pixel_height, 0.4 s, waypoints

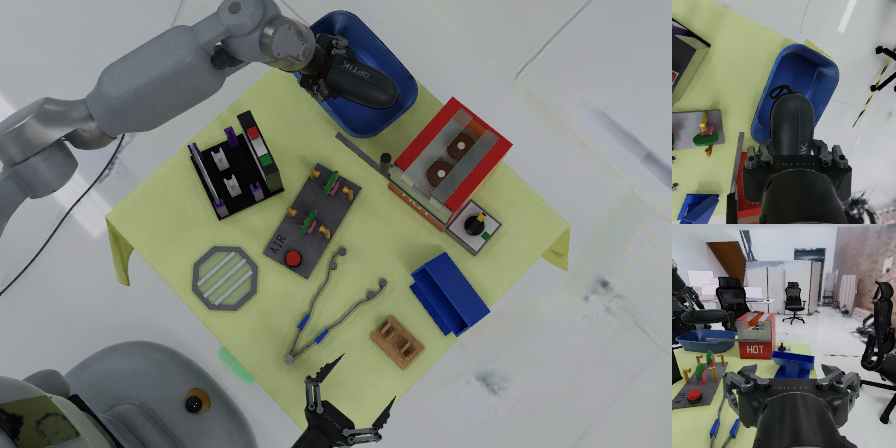R 55 1285 44, 61 24 75, 77 -1 -63, 102. L 18 1284 547, 45 88 13, 39 -33 86, 62. Camera 1448, 0 98 22, 100 0 0

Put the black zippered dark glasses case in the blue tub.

L350064130500489500484
